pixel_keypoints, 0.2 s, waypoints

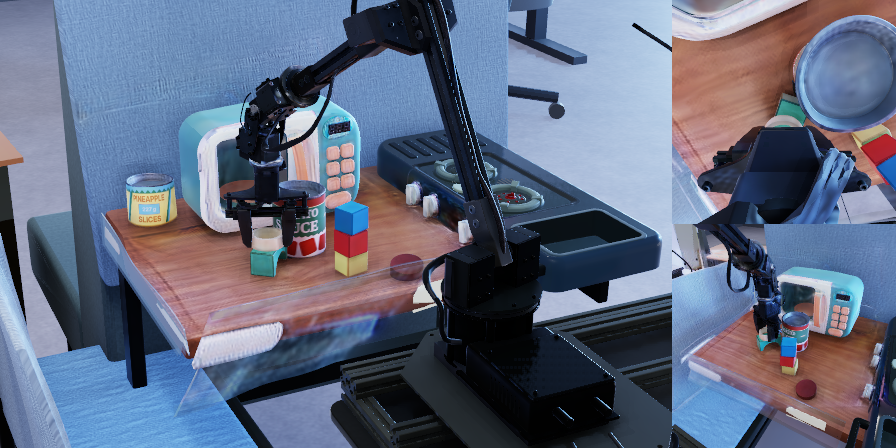R -85 12 1438, -1 91 41, 100 -2 8, 41. Camera 638, 0 -91 -40

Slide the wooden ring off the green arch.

R424358483404499484445498483
